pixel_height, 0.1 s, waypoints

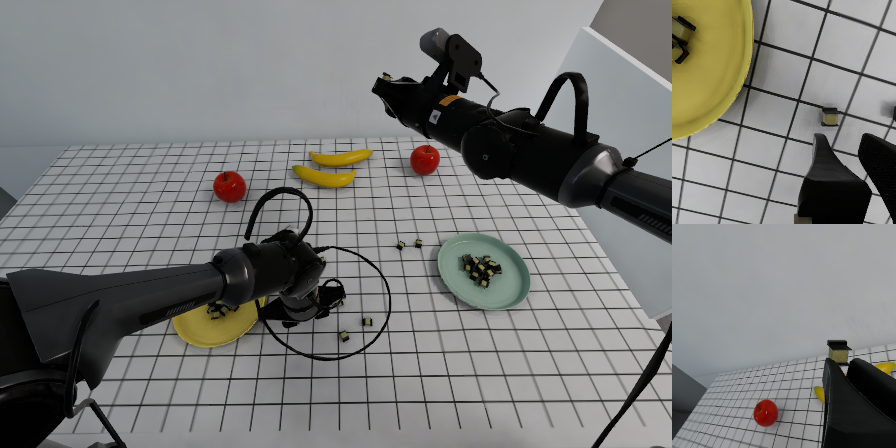R 74 242 469, -46 13 88, 77 55 32, 12. L -70 541 222, -3 99 14, 96 -1 28, 30. Camera 583, -2 78 63, 100 3 0

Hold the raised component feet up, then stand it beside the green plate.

R396144248464505483488 L306314042499499500501
